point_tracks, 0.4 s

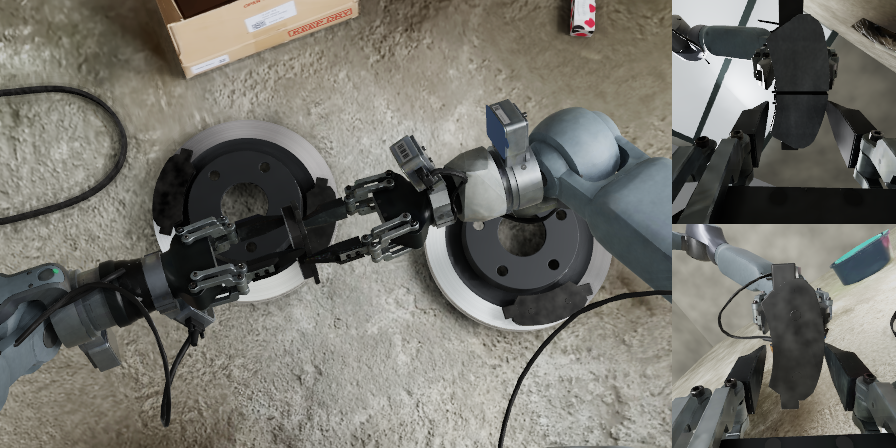R -28 18 1042, -95 31 -7, -28 -69 67, 47. L -48 13 1028, 95 -31 6, -27 -69 67, 45. Camera 1331, 0 -22 -98
0: (418.3, 204.8, 1.051)
1: (317.7, 264.5, 1.019)
2: (300.5, 218.6, 1.064)
10: (175.7, 273.8, 1.021)
11: (281.1, 214.7, 1.050)
12: (296.5, 259.7, 1.006)

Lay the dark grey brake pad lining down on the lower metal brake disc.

0: (418.6, 205.4, 1.051)
1: (312.1, 249.3, 1.035)
2: (306.4, 234.2, 1.050)
10: (175.9, 274.1, 1.021)
11: (278.7, 207.6, 1.058)
12: (299.5, 268.3, 0.999)
